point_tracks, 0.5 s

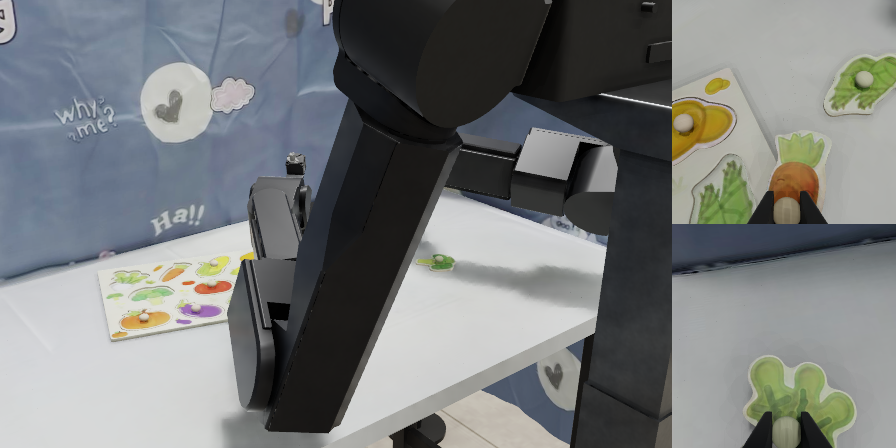R 74 -62 1383, -32 39 86, 89 -17 42, 13. L -59 31 1160, 9 38 92, 99 5 -11, 12. Camera 510, 0 -93 -37
0: (403.1, 159.3, 1.279)
1: (368.9, 191.5, 1.376)
2: (384.5, 188.7, 1.389)
10: (285.7, 213.5, 1.049)
11: (307.5, 244.8, 1.158)
12: (287.0, 243.6, 1.162)

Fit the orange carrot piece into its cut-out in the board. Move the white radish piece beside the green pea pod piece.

0: (399.4, 170.8, 1.226)
1: (367.4, 203.0, 1.325)
2: (377.4, 201.2, 1.333)
10: (242.3, 212.2, 1.053)
11: (266.1, 243.7, 1.162)
12: (250.0, 242.9, 1.165)
